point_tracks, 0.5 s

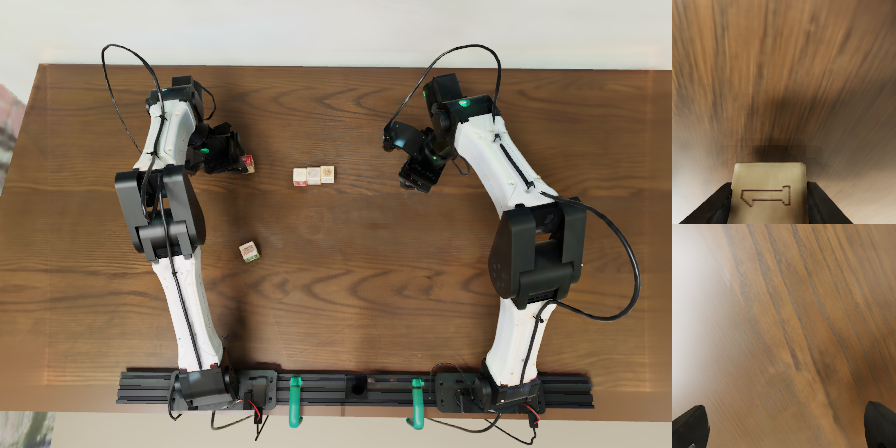R 160 -108 891, -24 24 94, 46 -82 33, 70. L -211 -136 970, 42 28 86, -12 -92 37, 30. Camera 896, 0 -33 -94
0: (439.6, 148.1, 0.778)
1: (404.0, 189.0, 0.876)
2: (421.5, 155.2, 0.906)
10: (206.1, 139.7, 0.867)
11: (242.0, 154.2, 0.980)
12: (243.0, 173.6, 0.961)

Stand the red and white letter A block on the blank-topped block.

0: (485.7, 151.3, 0.760)
1: (447.9, 192.7, 0.862)
2: (472.0, 161.9, 0.887)
10: (212.5, 121.1, 0.812)
11: (242.7, 146.2, 0.924)
12: (241.7, 154.6, 0.918)
